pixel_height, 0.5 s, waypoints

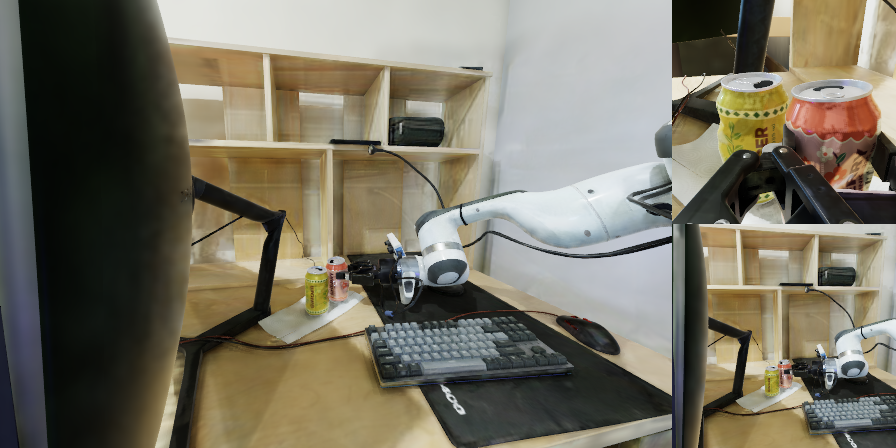R 12 244 612, -99 6 10, 10 3 99, 55. Camera 338, 0 16 99, 100 0 0

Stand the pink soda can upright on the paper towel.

R340272093501501500460
